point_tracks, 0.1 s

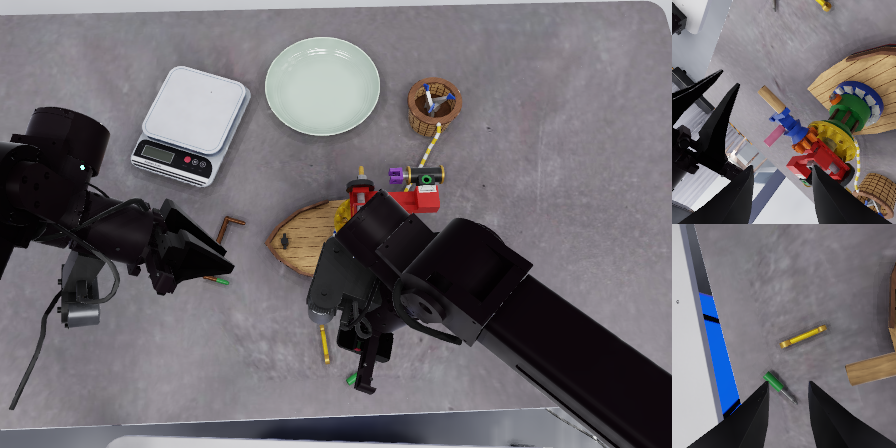R 16 122 570, -38 41 83, 23 -83 52, 22. L -127 37 521, 74 29 60, -44 -45 77, 31. Camera 748, 0 -32 -95
0: (399.3, 297.3, 0.471)
1: (345.8, 342.6, 0.560)
2: (353.2, 309.8, 0.581)
10: (106.2, 225.7, 0.449)
11: (214.1, 246.5, 0.541)
12: (226.0, 270.1, 0.501)

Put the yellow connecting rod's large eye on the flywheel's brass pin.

0: (383.3, 306.5, 0.477)
1: (345.9, 347.8, 0.573)
2: (342.5, 313.0, 0.589)
10: (102.8, 228.7, 0.447)
11: (211.1, 248.4, 0.539)
12: (223.8, 271.6, 0.500)
